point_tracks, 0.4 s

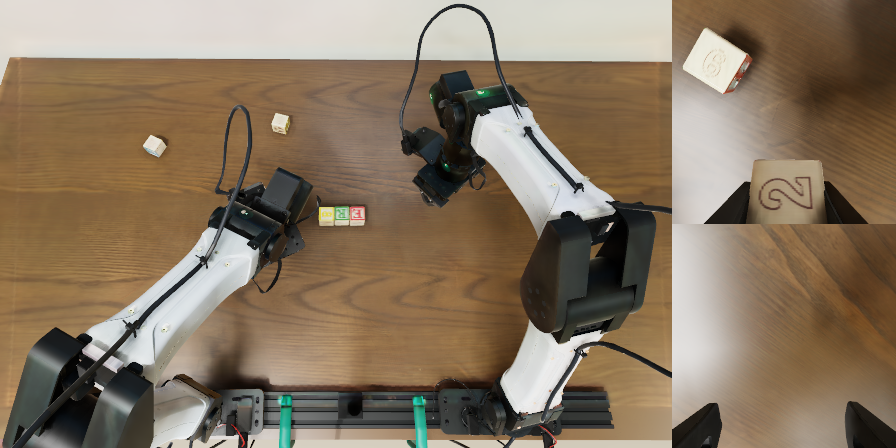R 193 -63 759, 0 35 94, 75 -62 23, 60. L -114 35 736, -9 7 99, 90 -42 11, 30. Camera 790, 1 -34 -94
0: (457.7, 157.9, 0.646)
1: (424.8, 203.3, 0.750)
2: (454.3, 177.5, 0.768)
10: (267.6, 241.7, 0.616)
11: (285.6, 237.4, 0.738)
12: (260.3, 249.0, 0.733)

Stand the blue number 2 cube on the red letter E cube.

0: (520.1, 148.8, 0.653)
1: (471.7, 186.1, 0.762)
2: (513.6, 184.2, 0.765)
10: (336.4, 273.4, 0.624)
11: (335.9, 232.6, 0.729)
12: (315.1, 236.7, 0.726)
